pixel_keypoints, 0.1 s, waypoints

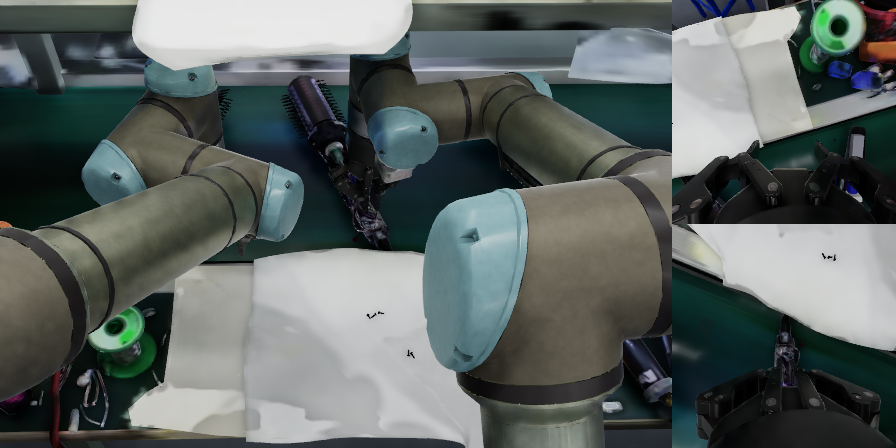R 52 -36 1118, -2 63 78, -93 28 -25, 14. L -177 25 1023, -2 62 78, -96 -22 15, 87. Camera 880, 1 -62 -78

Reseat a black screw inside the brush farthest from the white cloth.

R545390460549468463532477464 L368443500343512501414539499
